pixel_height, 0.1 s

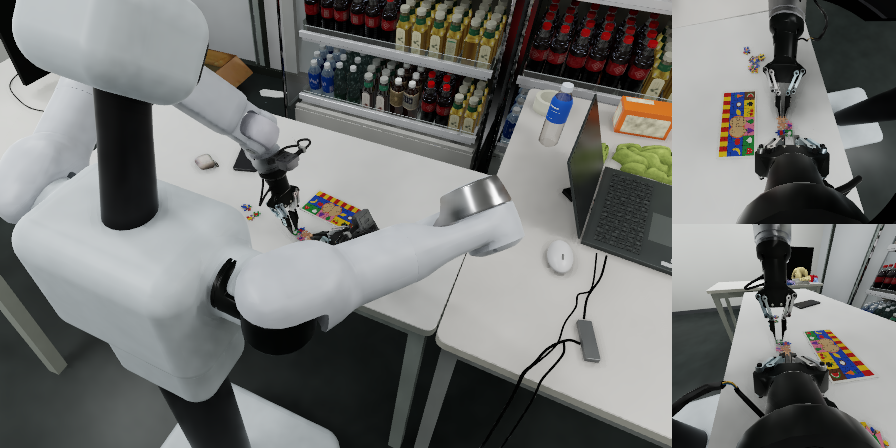R -60 969 909, -65 49 58, 66 0 75, 10. L -113 958 929, 20 97 -15, -60 0 -80, 17. Camera 978, 0 71 70, 100 0 0

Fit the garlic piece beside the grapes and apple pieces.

R314237009500500500499 L295230016500500500498
